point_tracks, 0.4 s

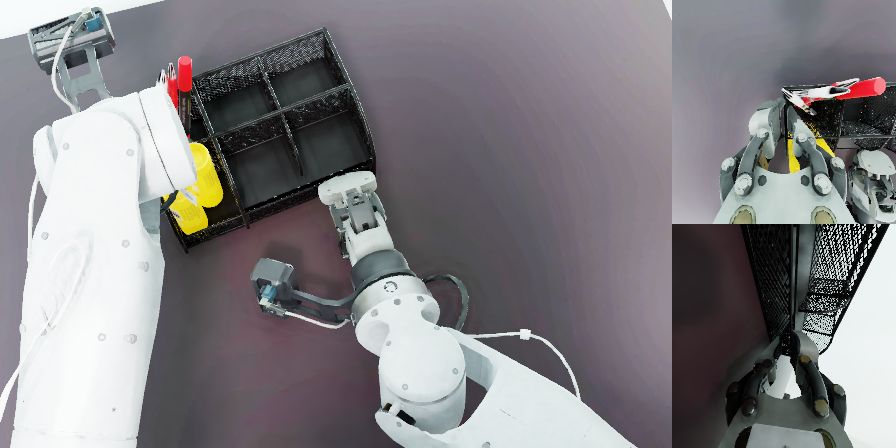R 8 -41 934, -29 -75 60, -11 -60 -80, 12. L -199 -89 880, -17 -16 97, 93 -36 10, 3. Camera 914, 0 -29 -96
0: (379.7, 273.8, 0.862)
1: (344.8, 194.7, 0.947)
2: (341.6, 175.6, 0.922)
10: (129.5, 143.6, 0.764)
11: (147.1, 130.7, 0.882)
12: (125.5, 138.5, 0.879)

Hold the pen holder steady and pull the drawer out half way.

0: (390.4, 302.1, 0.858)
1: (354.4, 220.8, 0.944)
2: (351.5, 203.1, 0.920)
10: (129.5, 143.6, 0.764)
11: (145.9, 131.1, 0.881)
12: (126.8, 138.1, 0.879)
